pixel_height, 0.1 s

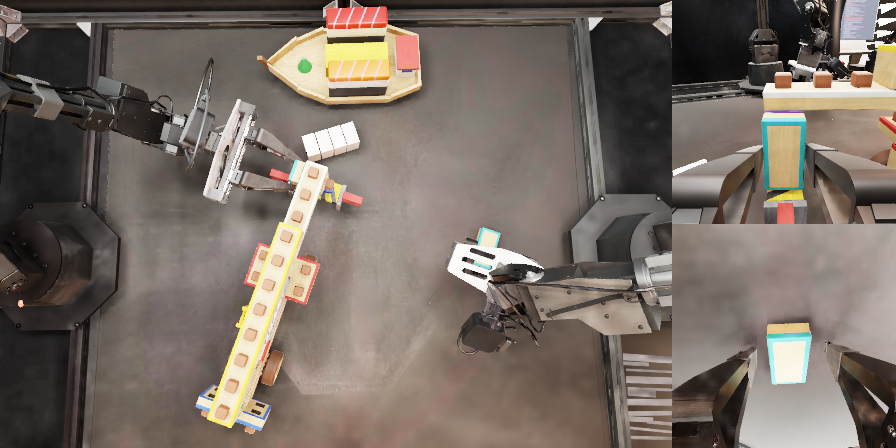R 241 678 34, 7 97 24, -95 -1 32, 53. L -65 603 155, 95 1 -33, -33 1 -95, 30. Camera 697, 0 99 13, 100 0 0

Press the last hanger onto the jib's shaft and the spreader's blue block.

R485255017500501499501 L292174094500500500470
